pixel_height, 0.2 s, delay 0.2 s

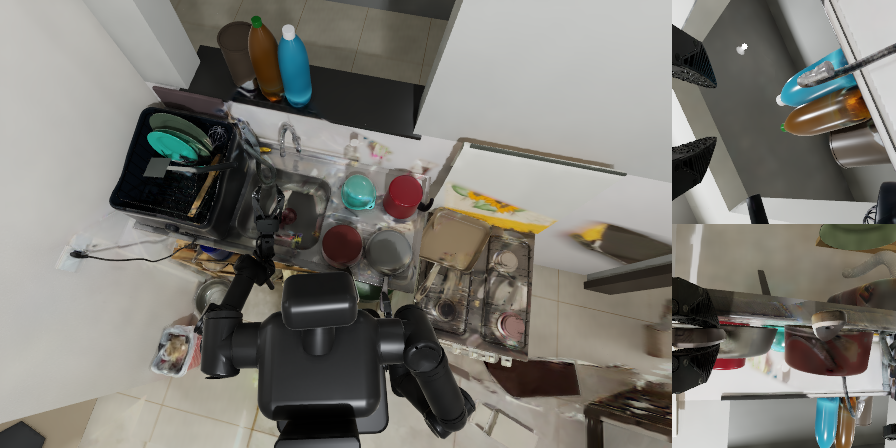R 183 1313 146, -13 -3 99, -7 -100 -4, 15. L -237 1029 484, 11 -63 77, -96 -28 -9, 49. Camera 1450, -1 95 32, 100 1 0

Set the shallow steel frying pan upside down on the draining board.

R384294131500500501485 L269185421500500500501
